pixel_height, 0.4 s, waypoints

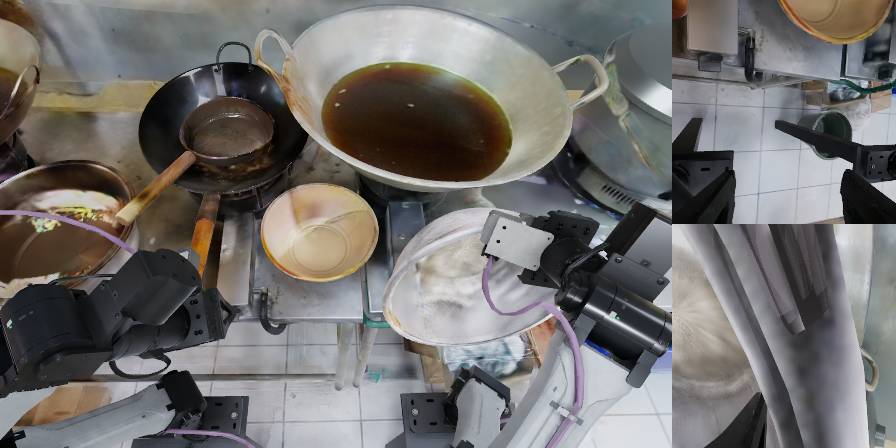R 292 467 322, -6 50 87, 19 -85 50, 16. L -169 561 210, 31 85 42, 92 -38 9, 54. Camera 856, 2 83 56, 100 -3 0

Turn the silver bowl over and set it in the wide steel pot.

R467222374483488540484 L212318294500500500501
